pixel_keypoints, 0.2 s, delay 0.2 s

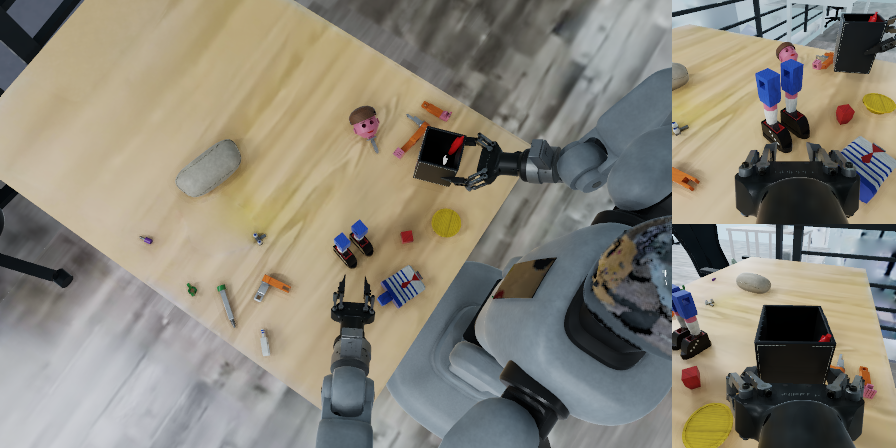R 254 -145 1316, -82 -12 57, 28 -94 21, 86. L 42 123 1292, 7 -66 75, 100 7 -3, 43. Camera 1356, -1 -22 -97

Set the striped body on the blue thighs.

R637375469582394472588355466 L516644500531583500506580500
